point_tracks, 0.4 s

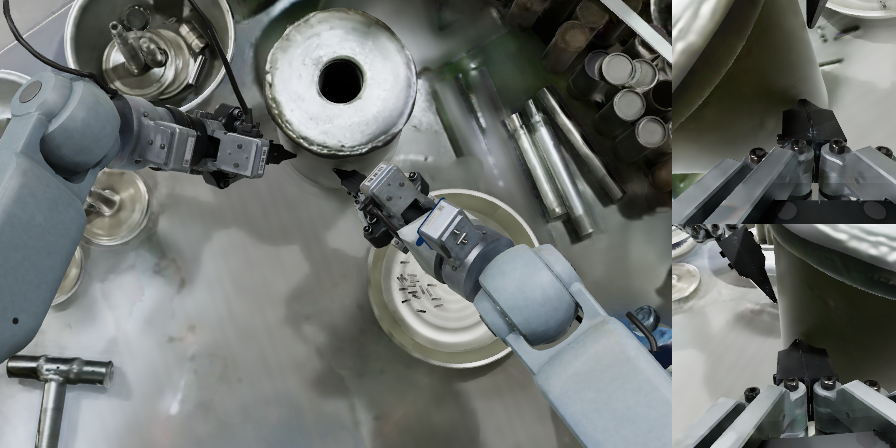R 3 -60 1046, -61 -44 66, 64 -76 9, 0. L -54 -82 1057, 68 4 73, -20 97 14, 0. Camera 1160, 0 -15 -99
0: (406.6, 217.1, 0.967)
1: (333.1, 179.4, 1.045)
2: (344.0, 166.5, 1.047)
10: (210.9, 144.8, 0.970)
11: (288.7, 163.2, 1.059)
12: (291.9, 146.7, 1.056)

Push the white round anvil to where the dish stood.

0: (419.1, 191.7, 0.960)
1: (345.7, 151.3, 1.037)
2: (357.0, 138.6, 1.038)
10: (224.8, 125.5, 0.957)
11: (305.1, 141.8, 1.043)
12: (308.1, 124.5, 1.039)
